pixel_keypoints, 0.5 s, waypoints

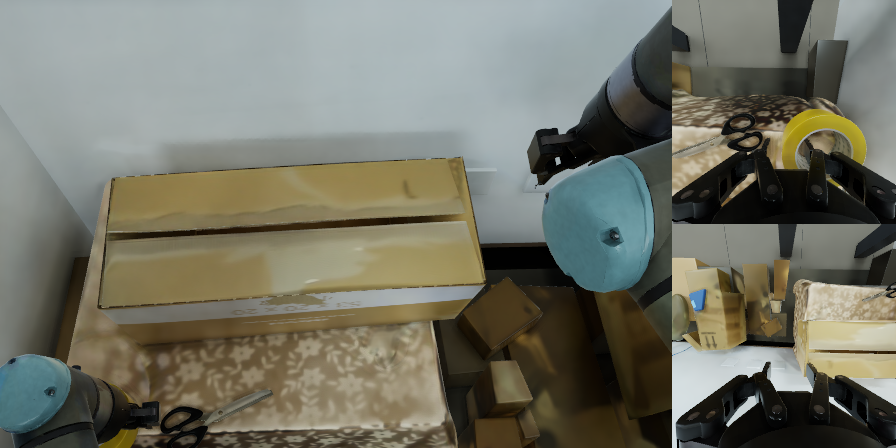R 271 -60 658, -3 30 96, -100 7 -5, 60. L -311 297 847, -1 42 91, -100 7 -5, 54. Camera 905, 0 -53 -85

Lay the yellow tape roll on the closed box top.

R783353500766420500695427500 L264782501288795503301794500
